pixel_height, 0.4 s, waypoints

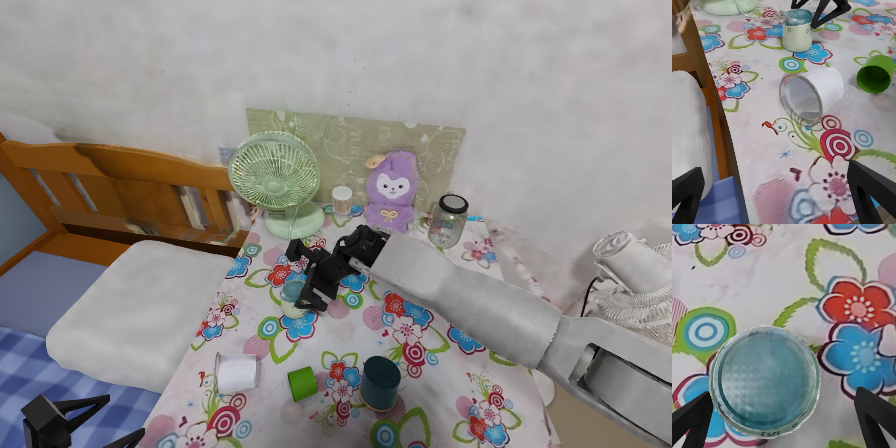R -69 618 472, -63 77 12, 18 0 98, 89. L -327 558 180, 49 42 76, 84 0 -54, 89. Base. Camera 683, 0 66 75, 100 -1 0

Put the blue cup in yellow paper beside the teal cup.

R295296043499499500483 L119419124500500500501 B500500500
